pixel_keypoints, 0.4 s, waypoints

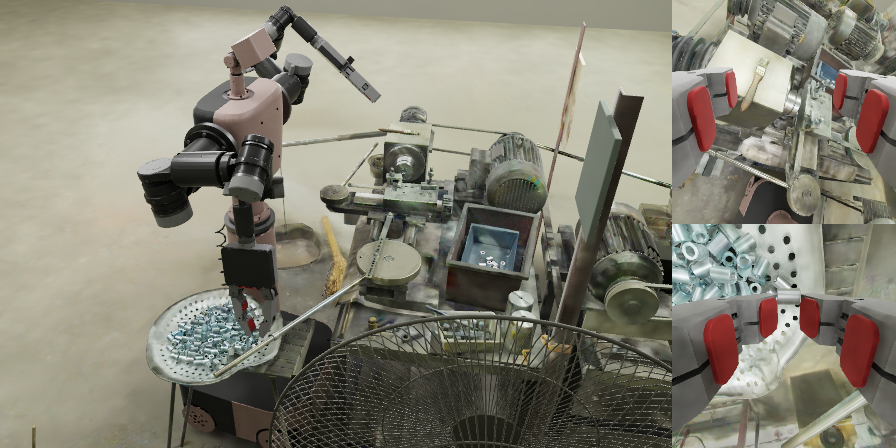R -221 306 1754, 7 94 32, 93 5 -36, 23. L 137 -443 2177, 73 67 13, -2 21 -98, 106. Camera 1318, 0 -83 -56

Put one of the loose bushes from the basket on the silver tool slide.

R441569509443612527447623521 L514276500540312497538312502
